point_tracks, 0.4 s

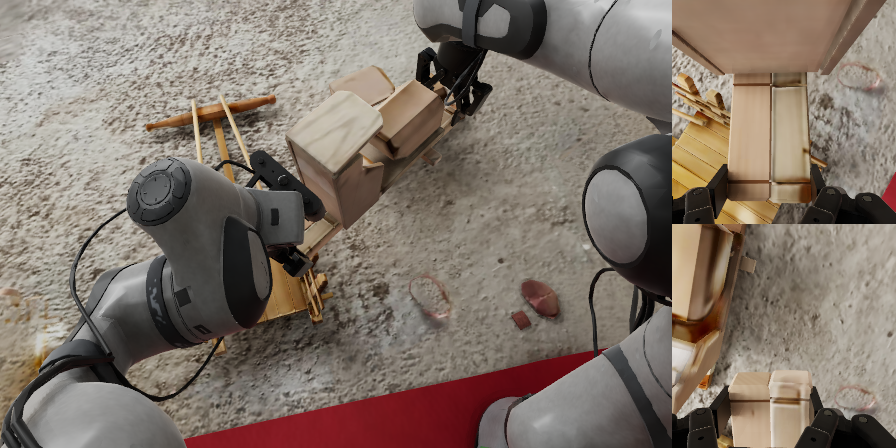R 195 -211 911, -8 55 83, 71 61 -34, 65. L -77 37 780, 25 19 95, 71 63 -32, 66. Camera 972, 0 -46 -89
0: (459.4, 57.1, 0.811)
1: (423.0, 98.9, 0.925)
2: (458.7, 123.3, 0.897)
10: (257.2, 233.9, 0.666)
11: (306.2, 264.6, 0.766)
12: (269.7, 230.1, 0.793)

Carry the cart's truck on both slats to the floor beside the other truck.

0: (486.3, 64.8, 0.834)
1: (456.0, 108.4, 0.943)
2: (473.4, 122.2, 0.927)
10: (279.4, 217.1, 0.704)
11: (317.5, 242.0, 0.807)
12: (299.9, 223.1, 0.824)
